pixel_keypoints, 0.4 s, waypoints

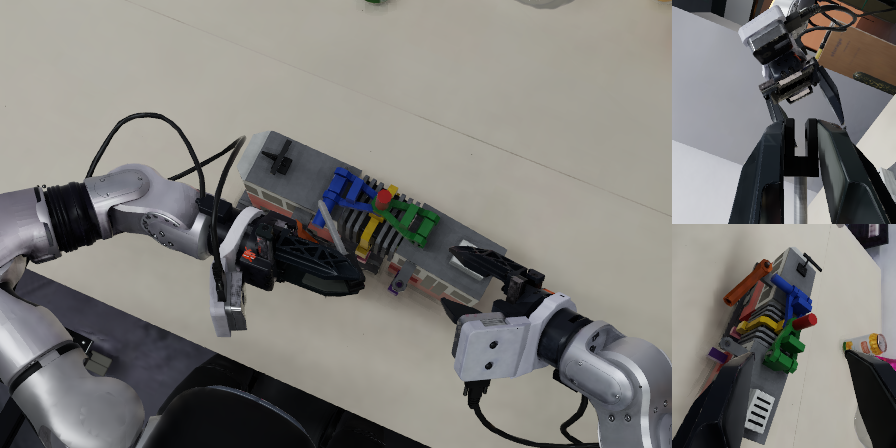R 111 52 686, -66 -36 66, 9 -91 -41, 51. L 10 50 657, 91 35 -24, -2 59 81, 17. Camera 946, 0 -25 -97

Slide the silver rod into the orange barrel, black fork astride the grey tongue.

R725592540631605555656500597 L447545449570616491577603511
